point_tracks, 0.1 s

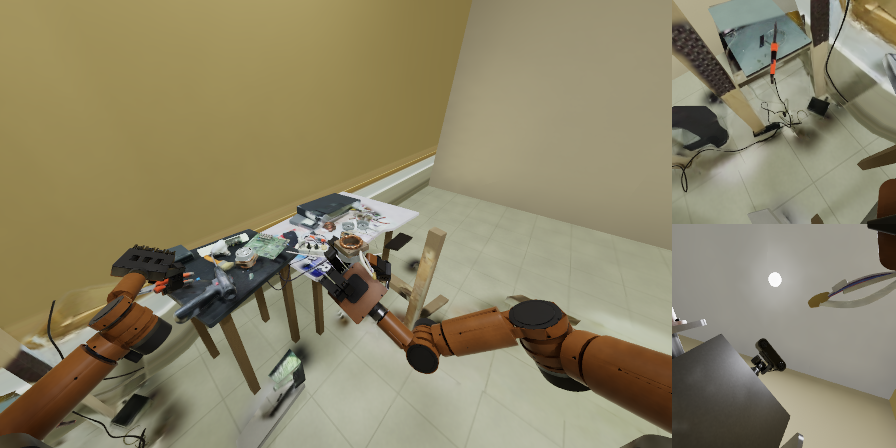R 44 79 545, 0 -60 -80, 99 13 -10, 60, tips -91 -69 153, -124 -147 147, -86 -150 149, -37 -90 42, -19 -109 35. L -623 222 781, -22 89 39, -82 -39 43, 45, tips -91 70 152, -115 137 147, -78 141 147, -37 90 43, -19 109 35. Base. Camera 657, 0 -85 -53
0: (351.2, 275.2, 0.641)
1: (337.9, 253.3, 0.549)
2: (369.7, 257.9, 0.540)
3: (-0.091, -0.069, 0.153)
4: (-0.124, -0.147, 0.147)
5: (-0.086, -0.150, 0.149)
6: (-0.037, -0.090, 0.042)
7: (-0.019, -0.109, 0.035)
10: (159.7, 258.0, 0.734)
11: (158.8, 281.2, 0.795)
12: (167.4, 290.4, 0.767)
13: (-0.091, 0.070, 0.152)
14: (-0.115, 0.137, 0.147)
15: (-0.078, 0.141, 0.147)
16: (-0.037, 0.090, 0.043)
17: (-0.019, 0.109, 0.035)
base: (0.000, 0.000, 0.000)

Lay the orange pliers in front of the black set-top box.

0: (351.2, 275.1, 0.641)
1: (338.4, 253.2, 0.549)
2: (369.3, 257.8, 0.541)
3: (-0.091, -0.068, 0.153)
4: (-0.123, -0.146, 0.147)
5: (-0.087, -0.151, 0.149)
6: (-0.038, -0.091, 0.042)
10: (161.0, 257.0, 0.738)
11: (160.5, 280.1, 0.799)
12: (168.3, 289.0, 0.772)
17: (-0.018, 0.109, 0.035)
